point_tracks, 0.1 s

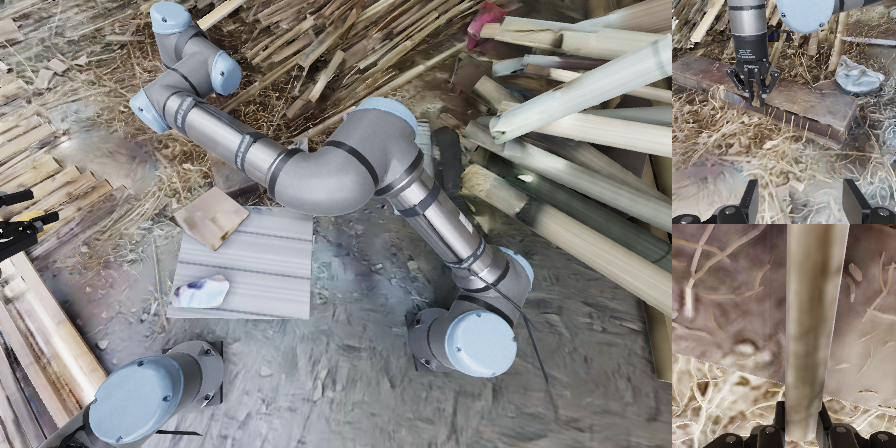R -421 -281 816, -29 43 85, 62 76 -18, 23. L -527 -32 487, 38 -42 82, 77 63 -3, 60. Camera 765, 7 -34 -94
0: (187.8, 95.9, 0.713)
1: (191.0, 124.5, 0.819)
2: (198.7, 134.6, 0.812)
10: (-67.6, 237.5, 0.389)
11: (56.5, 220.4, 0.486)
12: (23.2, 192.0, 0.488)

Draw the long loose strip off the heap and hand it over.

0: (173.2, 108.9, 0.708)
1: (180.1, 139.6, 0.811)
2: (183.6, 144.3, 0.807)
10: (-67.5, 237.6, 0.389)
11: (56.5, 220.4, 0.486)
12: (23.2, 192.0, 0.488)
